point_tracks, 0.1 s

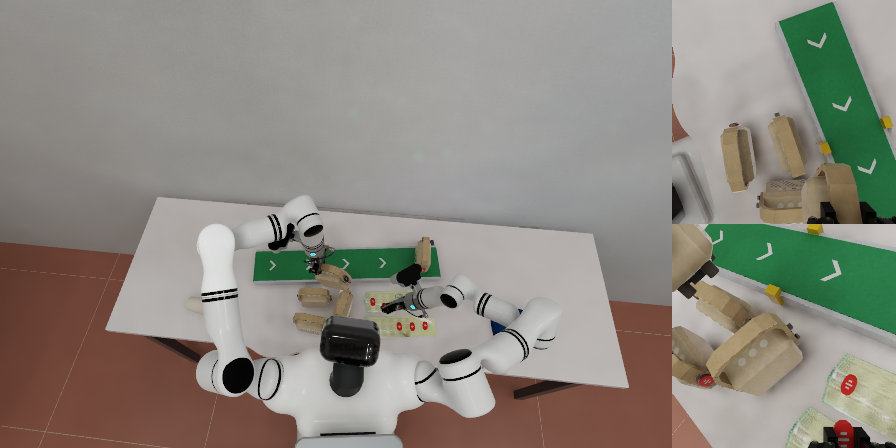R 168 276 1304, -43 29 85, 80 -32 51, 17. L -48 128 1182, 4 44 90, 35 -85 40, 22. Camera 1398, -2 -49 -87
0: (407.6, 302.6, 1.202)
1: (382.4, 309.4, 1.295)
2: (390.6, 304.7, 1.314)
10: (316.7, 251.5, 1.075)
11: (322.7, 260.3, 1.191)
12: (317.6, 272.7, 1.174)

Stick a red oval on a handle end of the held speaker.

0: (412.5, 300.5, 1.187)
1: (384.7, 305.6, 1.277)
2: (390.6, 300.9, 1.294)
10: (319.6, 251.1, 1.075)
11: (322.1, 263.6, 1.187)
12: (319.8, 269.5, 1.178)
